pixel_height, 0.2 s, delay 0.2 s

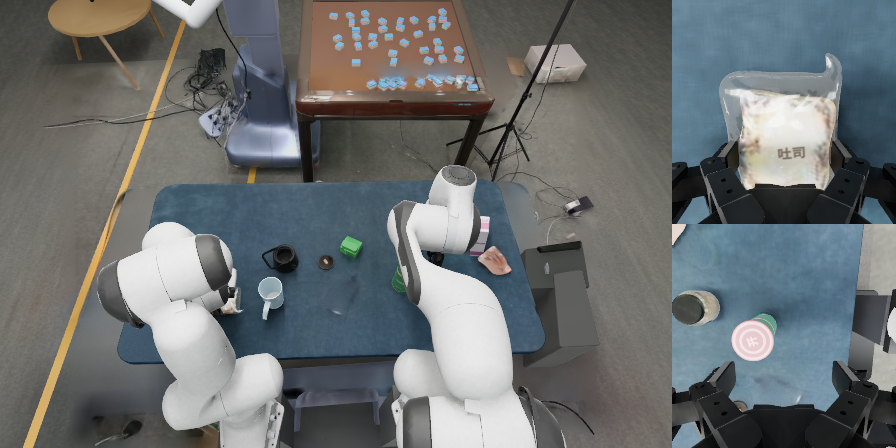R 251 939 511, 0 100 0, 4 0 -100, 85. L -389 1245 488, 0 100 0, 7 0 -100, 75. Camera 1263, 0 84 54, 100 0 0

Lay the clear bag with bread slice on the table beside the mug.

R427252324500500500501 L220301019500500500510
